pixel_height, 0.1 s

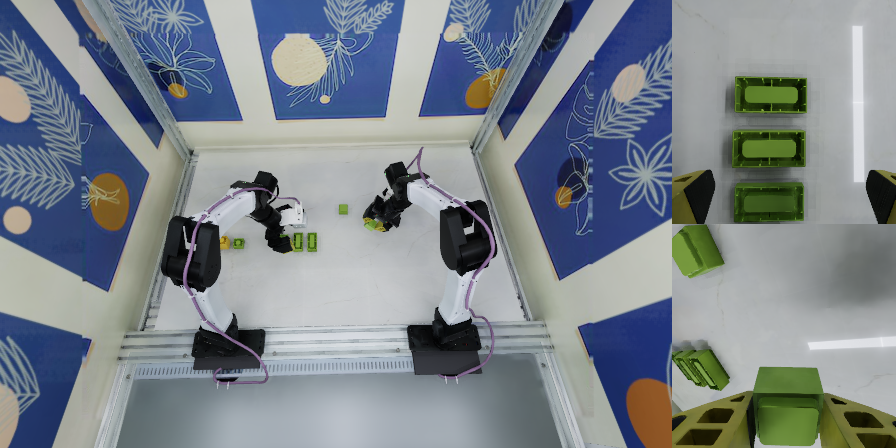R 104 893 522, -49 87 0, 81 46 -37, 31. L -149 881 474, 47 88 -5, 3 -7 -100, 85. Camera 965, -1 86 51, 100 1 0

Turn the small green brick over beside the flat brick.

R363217112516492532469 L299230115508502469499
